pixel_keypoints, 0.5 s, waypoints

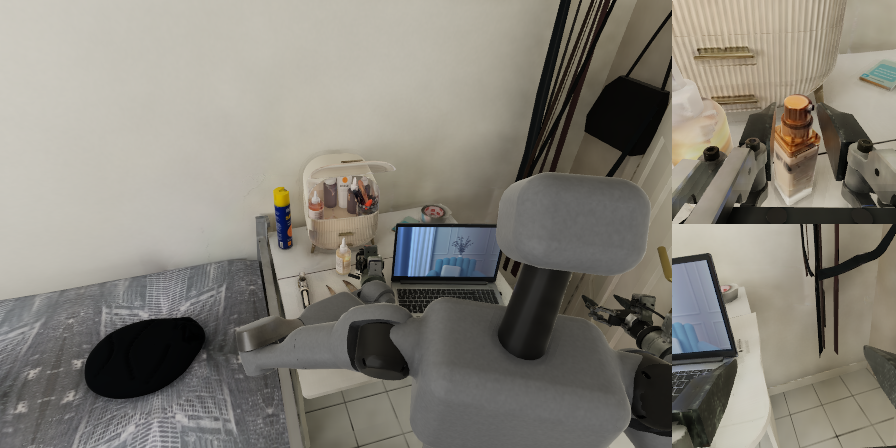R 711 196 1088, -6 -37 93, 100 0 6, 88. L 105 91 1396, -4 -40 91, 100 -2 3, 29. Camera 1046, 0 -78 -62

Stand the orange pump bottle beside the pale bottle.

L534566500539540500522540500
